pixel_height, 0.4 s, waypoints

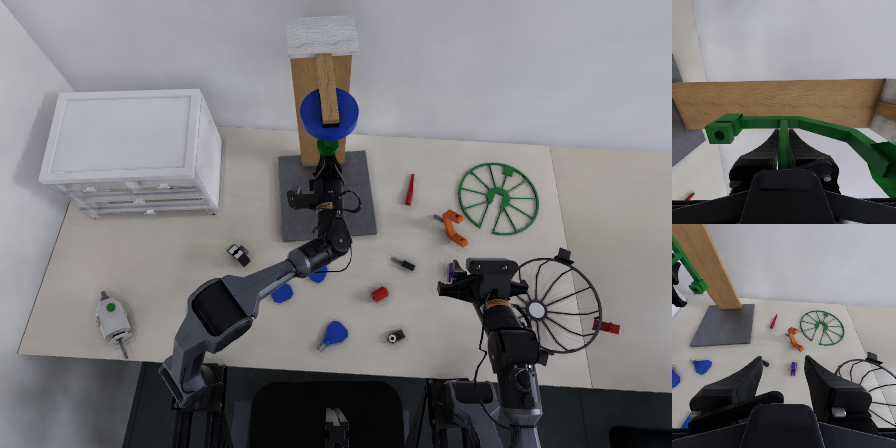R 288 807 235, 0 63 78, 100 -2 1, 54. L -5 798 491, -6 4 100, 2 -100 4, 10. Camera 1088, 2 93 37, 100 -2 0

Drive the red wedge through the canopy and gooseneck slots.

R471267278500499499501 L326148318504497497490
